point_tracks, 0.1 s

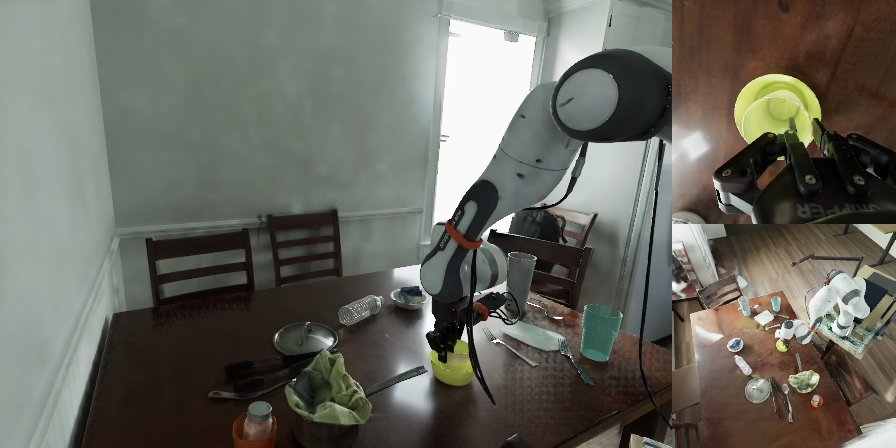R 273 325 908, 6 96 28, -77 22 -60, 26. Camera 580, 3 -98 -22
0: (447.6, 312.2, 0.874)
1: (451.5, 351.3, 0.922)
2: (440.6, 359.4, 0.895)

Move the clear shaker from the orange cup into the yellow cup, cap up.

0: (447.3, 312.0, 0.875)
1: (451.9, 350.6, 0.925)
2: (439.5, 359.8, 0.893)
